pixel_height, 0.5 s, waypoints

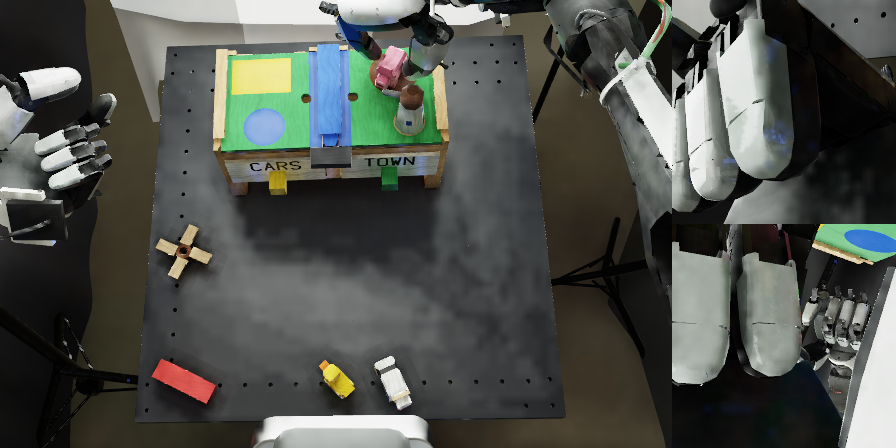R 28 691 449, -23 87 -44, 88 -1 -48, 26, tips 39 98 68, 41 46 73, 22 74 4, 36 74 -10, 49 73 -28. L -272 623 376, 51 -25 82, 34 94 8, 35, tips 24 -101 84, 23 -39 86, 23 -73 23, 39 -70 12, 57 -68 2. Camera 839, -4 94 35, 100 5 0

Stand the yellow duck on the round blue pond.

R393057151500500500510t500501500i500499500r500500500 L088093217500500500505t500500500i500500500
